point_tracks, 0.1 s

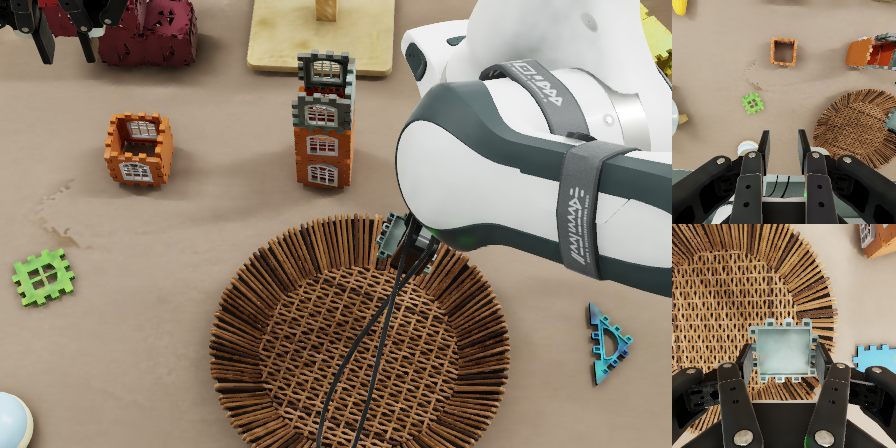R 69 14 884, -23 51 83, 37 -74 56, 54. L -200 -134 742, 1 50 86, 100 -2 0, 29. Camera 867, 0 -51 -86
0: (458.6, 164.3, 0.785)
1: (400.0, 271.9, 0.863)
2: (427.3, 210.0, 0.905)
10: (23.0, -78.9, 0.639)
11: (101.1, 43.8, 0.743)
12: (34.8, 45.0, 0.742)

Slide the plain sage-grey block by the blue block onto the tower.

0: (480.4, 175.0, 0.768)
1: (383.2, 253.8, 0.843)
2: (390.6, 224.0, 0.864)
10: (27.0, -76.6, 0.638)
11: (104.8, 46.0, 0.741)
12: (37.7, 47.1, 0.741)
